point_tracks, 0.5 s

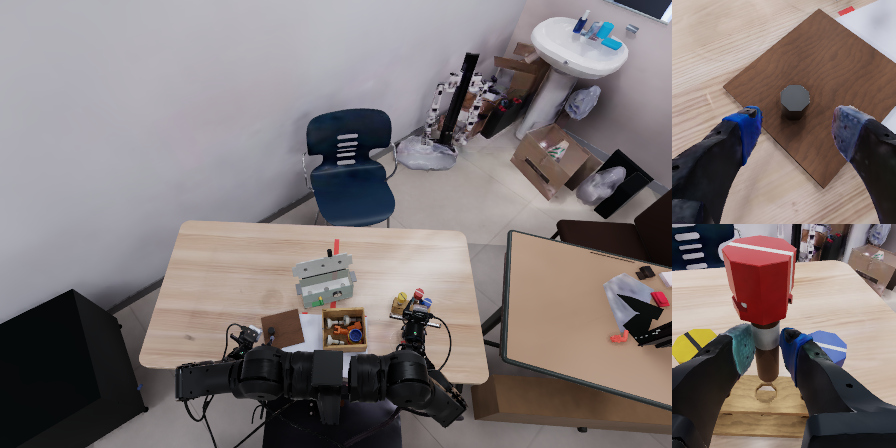R 276 256 1258, 21 -73 66, 98 18 -11, 16. L -241 379 1265, 42 -31 85, 86 43 -27, 45. Camera 1321, 1 -54 -84
0: (414.3, 331.3, 1.179)
1: (411.5, 298.0, 1.260)
2: (422.2, 300.2, 1.256)
10: (243.7, 355.6, 1.162)
11: (273.5, 339.1, 1.256)
12: (258.2, 329.5, 1.274)

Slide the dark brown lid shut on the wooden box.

0: (413.4, 331.8, 1.186)
1: (412.7, 299.2, 1.267)
2: (418.5, 300.4, 1.265)
10: (249.1, 352.5, 1.189)
11: (278.2, 336.6, 1.283)
12: (262.8, 327.1, 1.301)
